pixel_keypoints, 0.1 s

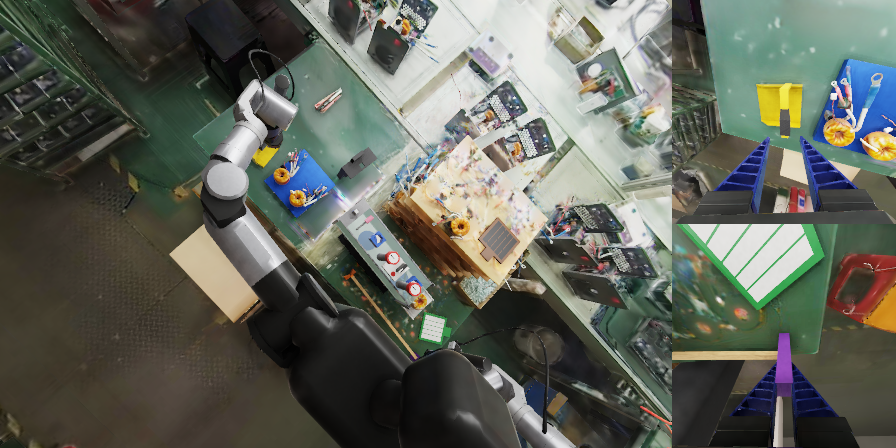R 321 525 1013, -31 22 92, 61 79 2, 18. L -251 -287 919, -29 -2 96, 76 60 24, 45. Camera 1058, 16 -10 -98

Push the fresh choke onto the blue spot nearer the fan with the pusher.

R615735473591716476594722476 L429359500436386501419364499
